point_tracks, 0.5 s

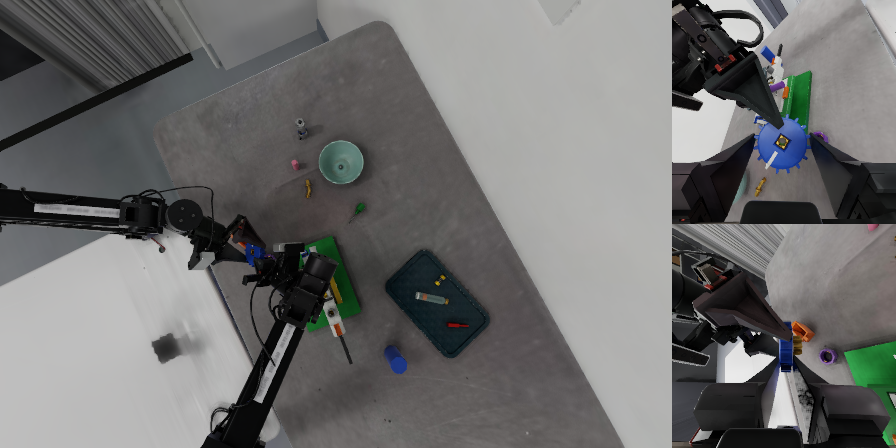R -178 88 782, -69 -33 65, 68 1 73, 16. L -197 66 793, 77 44 46, -64 49 59, 71. Camera 936, 0 -11 -99
0: (290.7, 284.7, 0.705)
1: (253.4, 262.1, 0.769)
2: (266.4, 261.0, 0.796)
10: (204.4, 230.0, 0.738)
11: (243.6, 259.9, 0.820)
12: (262.4, 243.0, 0.766)

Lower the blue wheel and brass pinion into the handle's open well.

0: (291.0, 284.5, 0.705)
1: (256.3, 261.9, 0.775)
2: (263.6, 261.2, 0.790)
10: (204.4, 230.0, 0.738)
11: (242.4, 261.1, 0.824)
12: (263.8, 241.6, 0.762)
